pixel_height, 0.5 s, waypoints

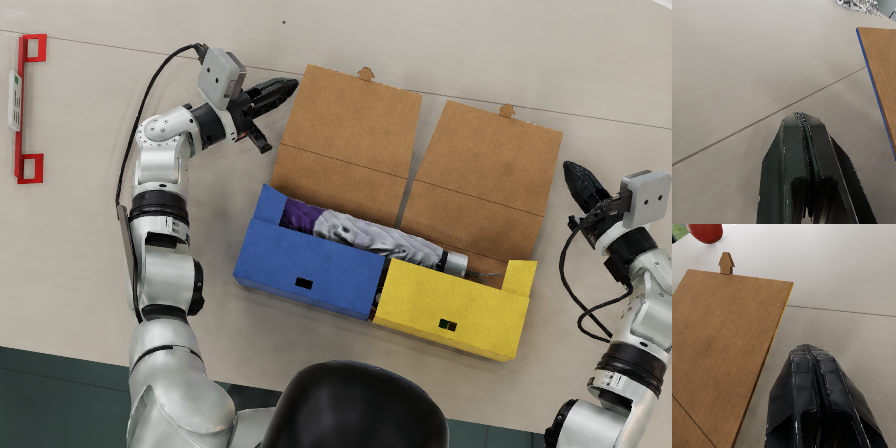R 277 873 258, -42 28 86, 89 33 33, 0. L -57 889 372, 83 21 52, 56 -34 -75, 0. Camera 922, 0 98 22, 100 0 0

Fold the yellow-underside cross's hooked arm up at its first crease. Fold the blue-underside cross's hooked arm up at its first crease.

R565176026499500500500 L290085034
